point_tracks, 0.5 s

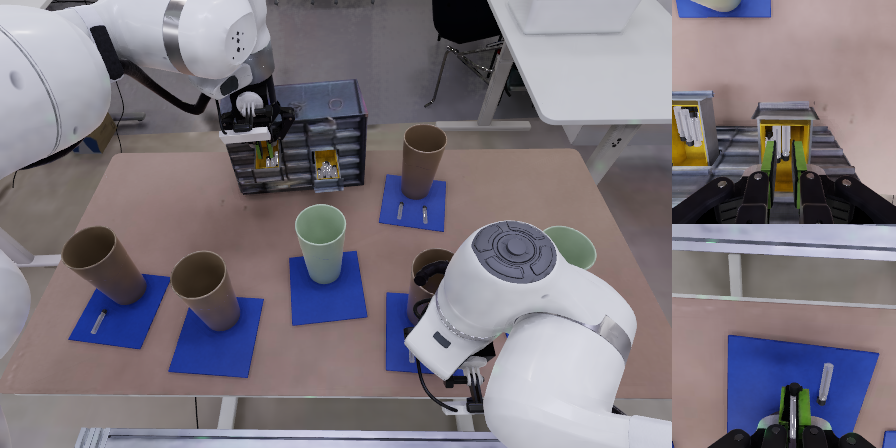R 166 205 650, 1 53 85, -100 3 0, 8. L -137 -143 768, 2 60 80, -99 10 -5, 12. Camera 717, -2 -60 -80
0: (455.1, 326.6, 0.549)
1: (445.9, 349.2, 0.650)
2: (429.0, 349.7, 0.650)
10: (253.5, 96.7, 0.672)
11: (256.7, 150.5, 0.767)
12: (273.5, 149.0, 0.769)

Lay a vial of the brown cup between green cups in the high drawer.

0: (390.2, 262.8, 0.505)
1: (387.6, 295.4, 0.609)
2: (374.6, 296.1, 0.608)
10: (200.6, 121.8, 0.614)
11: (204.7, 177.6, 0.709)
12: (236.2, 174.2, 0.712)
